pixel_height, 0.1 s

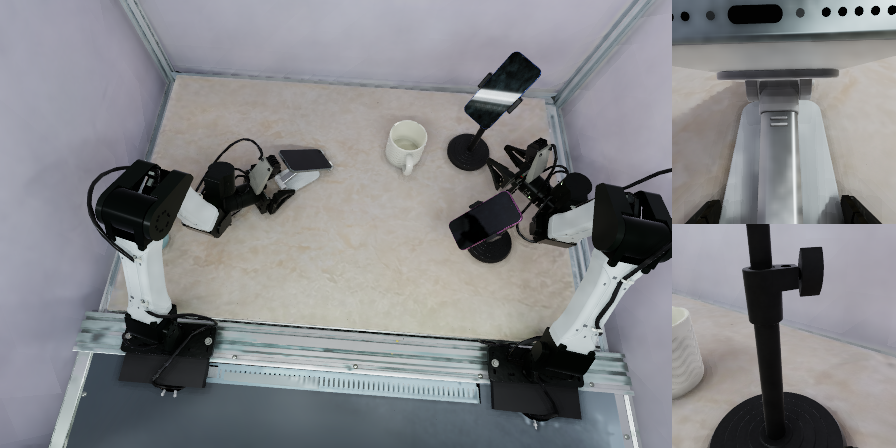R 419 801 499, -60 3 80, 80 2 60, 60. L -130 871 458, 77 37 52, 56 0 -83, 67. Camera 883, 1 93 37, 100 -1 0

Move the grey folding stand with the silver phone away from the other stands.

R497153083500500500499 L283183012500500500459
